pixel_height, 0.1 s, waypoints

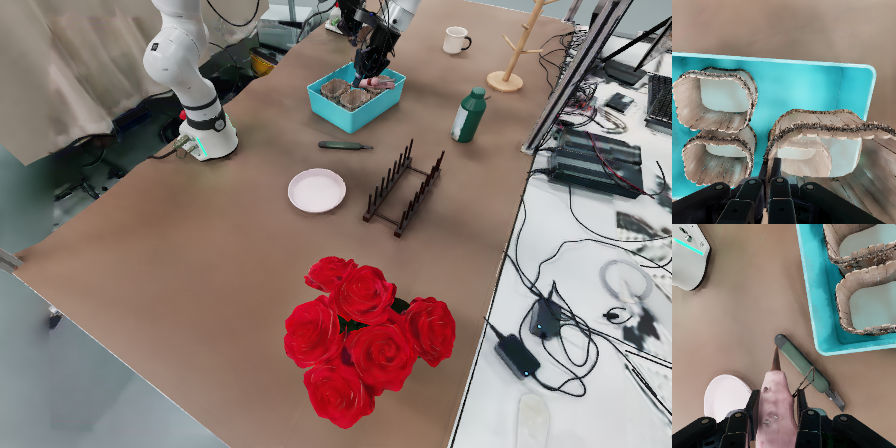R 69 550 939, -45 88 -17, 70 47 54, 33. L 59 548 1196, 17 98 -7, 65 -6 76, 4. Camera 776, -1 81 58, 100 2 0

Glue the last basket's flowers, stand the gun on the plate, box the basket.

R351098206484511506467 L353048204509506514496
